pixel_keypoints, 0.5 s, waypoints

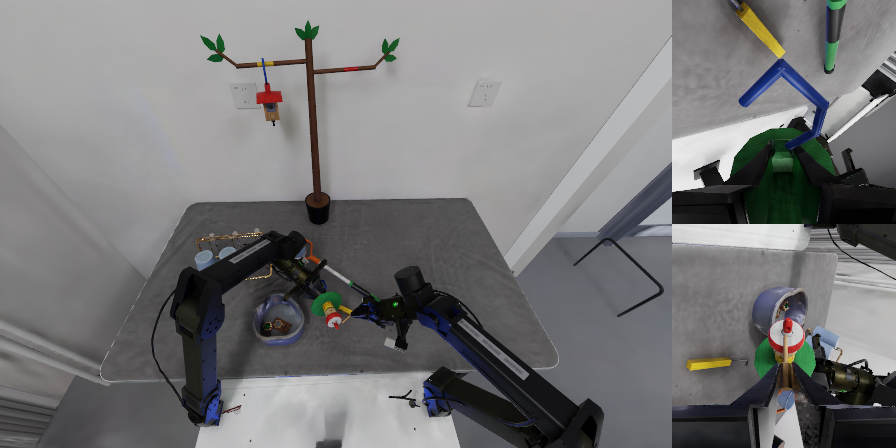R 53 238 697, -81 29 51, -58 -53 -62, 9. L -37 222 794, 68 70 23, 73 -68 -9, 16. Camera 880, 1 -68 -73

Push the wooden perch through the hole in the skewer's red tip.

R561627500521636496517632504 L460570500490607501486613499
